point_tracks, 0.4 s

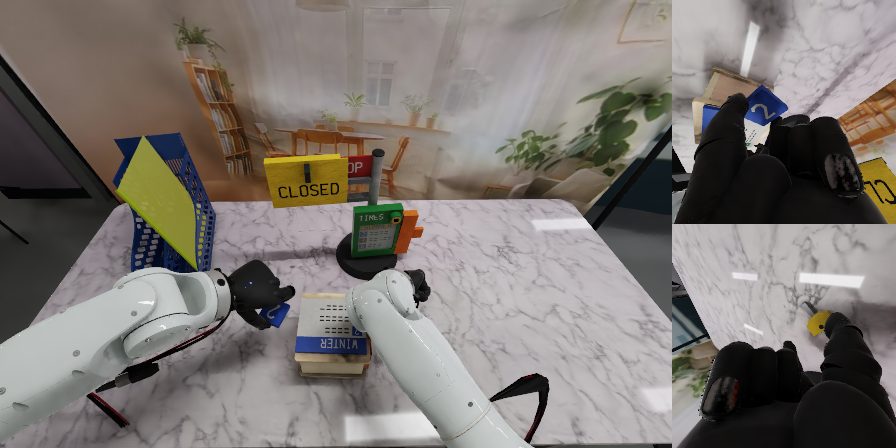R 182 196 695, 7 73 68, -57 59 -57, 60, tips 0 -100 206, 8 -177 204, -3 -121 122, 12 -123 89, 27 -118 103. L -133 174 598, 24 74 63, 38 -67 64, 47, tips -25 105 221, -25 162 203, -22 118 121, -8 119 114, 8 117 107. Camera 704, 0 -68 -73
0: (418.6, 275.6, 0.613)
1: (419.4, 294.0, 0.718)
2: (405.2, 319.0, 0.672)
3: (0.000, -0.100, 0.206)
4: (0.008, -0.177, 0.204)
5: (-0.003, -0.121, 0.122)
6: (0.012, -0.123, 0.089)
7: (0.027, -0.118, 0.103)
10: (245.8, 271.6, 0.522)
11: (279.3, 295.3, 0.620)
12: (262.2, 323.3, 0.577)
13: (-0.025, 0.105, 0.221)
14: (-0.025, 0.162, 0.203)
15: (-0.022, 0.118, 0.121)
16: (-0.008, 0.119, 0.114)
17: (0.008, 0.117, 0.107)

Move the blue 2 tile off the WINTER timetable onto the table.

0: (412.8, 278.5, 0.624)
1: (414.9, 296.7, 0.728)
2: (400.6, 321.1, 0.684)
3: (0.000, -0.099, 0.207)
10: (224.7, 275.8, 0.542)
11: (254.1, 306.6, 0.626)
12: (249.1, 314.8, 0.613)
14: (-0.025, 0.161, 0.203)
